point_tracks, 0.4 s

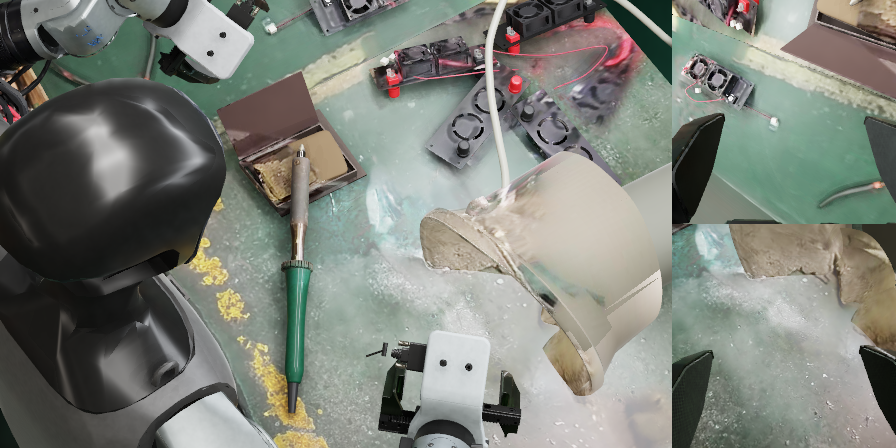R 107 134 885, 18 -41 89, 98 16 -13, 82. L -102 -185 1003, 50 19 85, -60 78 18, 82. Camera 998, 0 -40 -92
0: (443.4, 456.2, 0.778)
1: (398.9, 362.7, 0.892)
2: (511.6, 383.0, 0.879)
10: (158.8, -3.6, 0.901)
11: (206.4, 82.1, 1.012)
12: (264.8, 0.8, 0.994)

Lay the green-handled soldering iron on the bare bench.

0: (356.6, 390.3, 0.815)
1: (313.5, 330.7, 0.932)
2: (407.2, 336.4, 0.929)
10: (203.1, 23.9, 0.893)
11: (213.1, 87.1, 1.016)
12: (300.8, 74.2, 0.985)
